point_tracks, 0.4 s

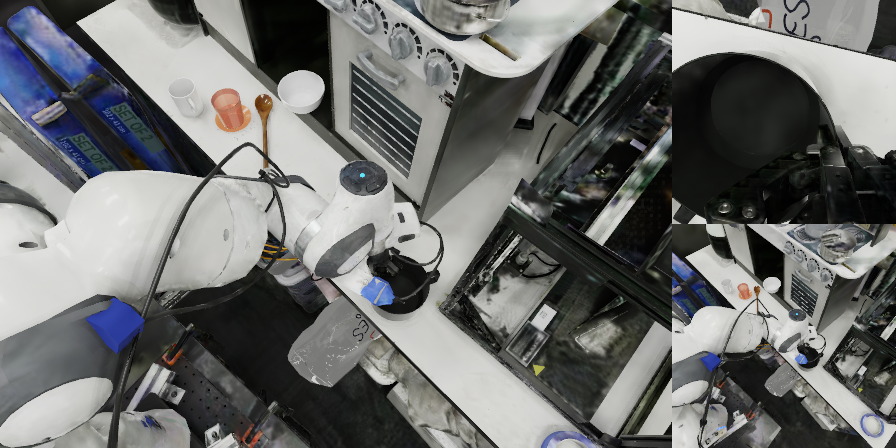R 76 99 904, 11 48 87, -82 -45 36, 4. Camera 848, -3 -44 -90
0: (370.1, 246.0, 0.799)
1: (377.3, 274.0, 0.899)
2: (367.5, 268.3, 0.908)

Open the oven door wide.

0: (369.4, 246.7, 0.799)
1: (384.2, 279.5, 0.892)
2: (359.1, 264.8, 0.914)
